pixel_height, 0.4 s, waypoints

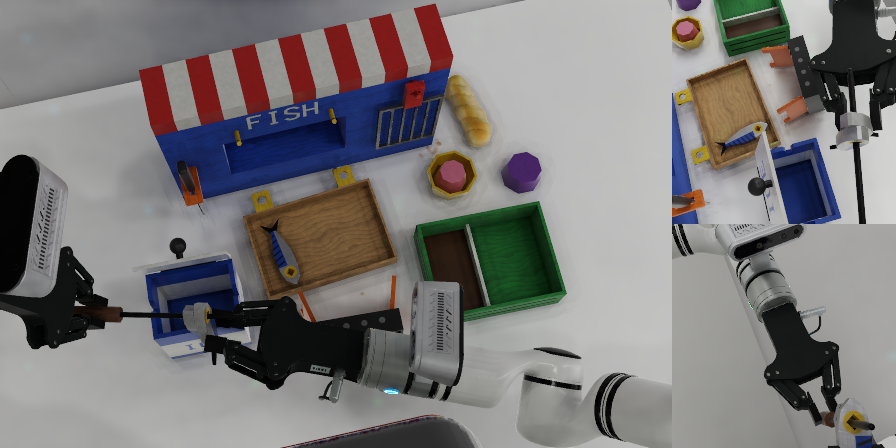R -109 823 177, -98 -14 15, 9 34 93, 22. L -226 803 191, 38 93 -1, -5 1 -100, 14. Camera 1032, 0 95 33, 100 0 0

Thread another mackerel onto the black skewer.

R213331209500500500489 L092312230500500500486
